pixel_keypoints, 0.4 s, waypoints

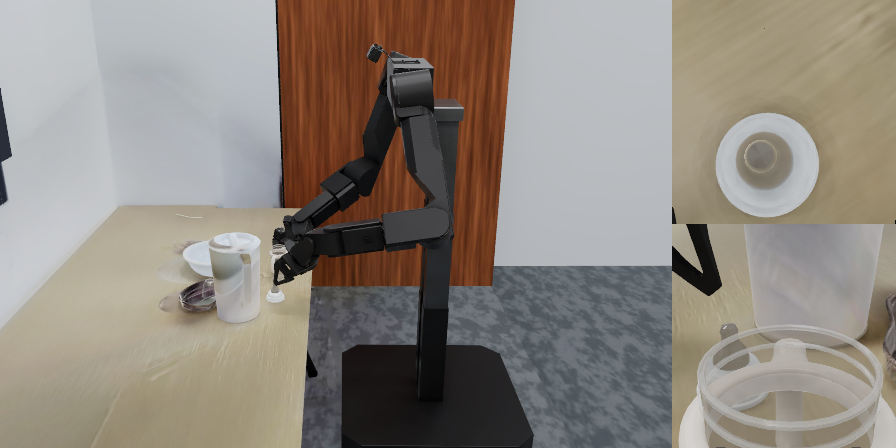R -170 107 1991, -28 37 -89, -96 -9 26, 39. L -142 149 1849, -52 61 59, 57 -27 78, 69. Base. Camera 846, 0 -94 -34

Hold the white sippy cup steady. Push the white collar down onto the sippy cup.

R457529500451555501437551499 L471545500461574502440592498 B500500500
